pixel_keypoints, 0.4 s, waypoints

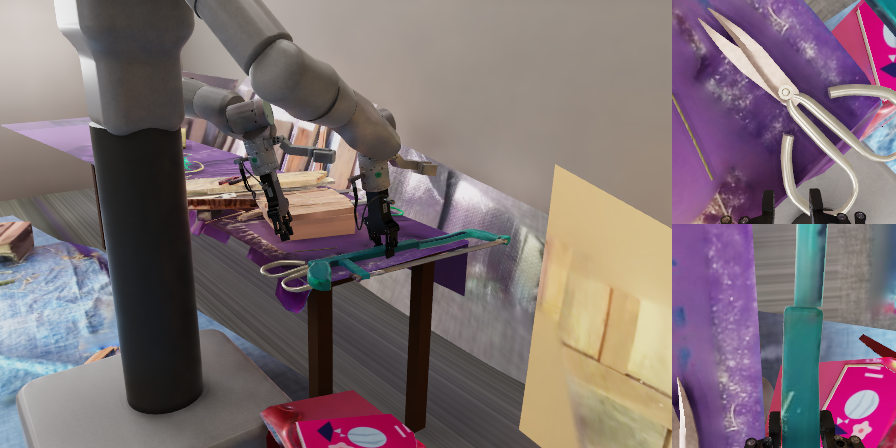R 99 49 1210, 14 91 40, 55 26 -79, 29. L -108 16 1257, 27 93 27, -14 31 -94, 26. Camera 500, 0 -95 -32

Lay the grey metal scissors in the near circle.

R542454500546532491552536510 L444474515458554517463545512
